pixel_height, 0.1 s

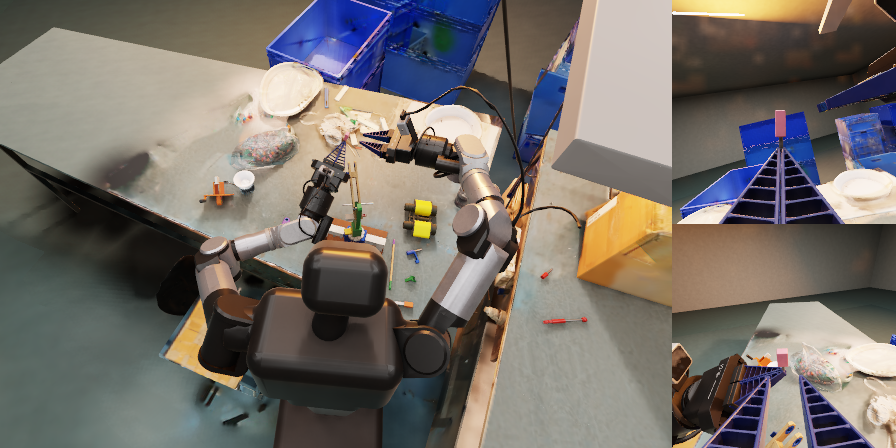R 92 801 734, -93 8 36, 36 3 93, 30. L 33 840 746, 42 -46 78, 91 19 -37, 3. Camera 1221, 1 87 49, 100 -1 0

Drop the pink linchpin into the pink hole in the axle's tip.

R361138418500500500501 L344144381500500500497
